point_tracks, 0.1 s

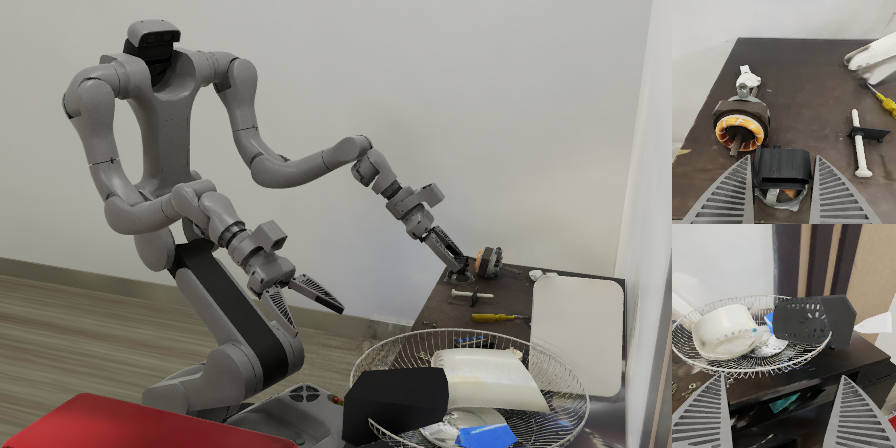R -36 185 1443, 67 61 -42, -67 25 -70, 119. L 317 97 1967, 67 74 3, -31 32 -89, 66. Base. Camera 820, 0 -94 -34
0: (277.4, 279.7, 1.492)
1: (341.0, 308.0, 1.492)
2: (291.6, 332.6, 1.394)
10: (426.0, 227.2, 1.963)
11: (453.8, 266.9, 1.928)
12: (459.4, 254.9, 2.005)
base: (0.000, 0.000, 0.000)

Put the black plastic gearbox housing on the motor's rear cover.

0: (277.4, 279.9, 1.493)
1: (340.9, 308.1, 1.492)
2: (291.6, 332.7, 1.394)
10: (426.2, 227.1, 1.963)
11: (454.3, 266.2, 1.932)
12: (459.2, 255.5, 2.001)
base: (0.000, 0.000, 0.001)
